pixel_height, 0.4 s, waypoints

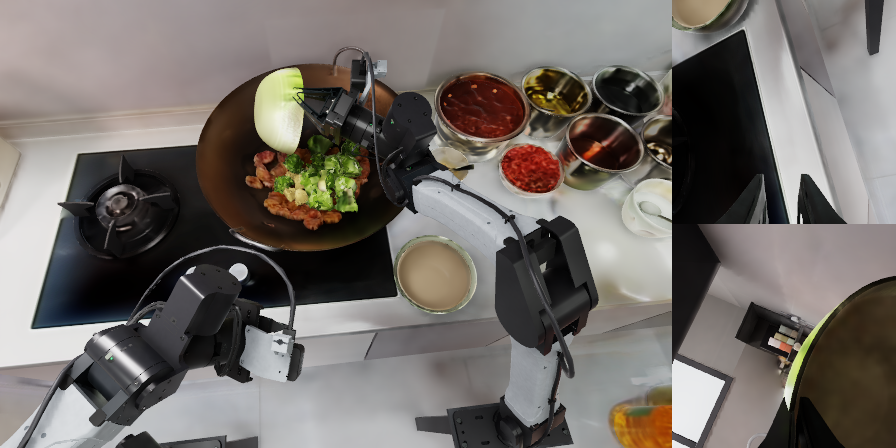R -58 454 465, -89 -20 41, -3 92 39, 4. L -89 601 119, 55 79 25, -15 39 -91, 18. Camera 783, 0 89 46, 100 0 0

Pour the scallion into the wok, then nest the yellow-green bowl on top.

R301094330500500500496 L279333183500499502501
